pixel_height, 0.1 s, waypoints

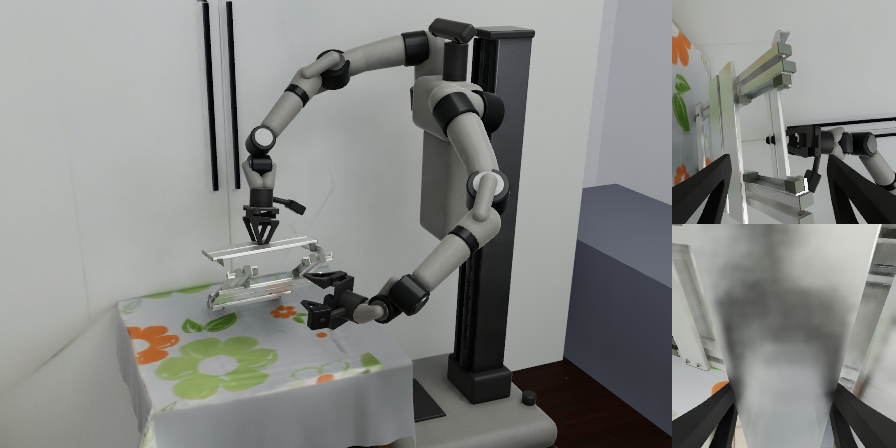R -186 687 1744, -4 97 -25, 36 -22 -91, 55. L -59 683 1468, -83 -9 55, 10 -99 0, 60. Camera 919, 0 34 94, 100 0 0

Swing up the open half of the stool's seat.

R256236254497501501459 L307291232503498498501
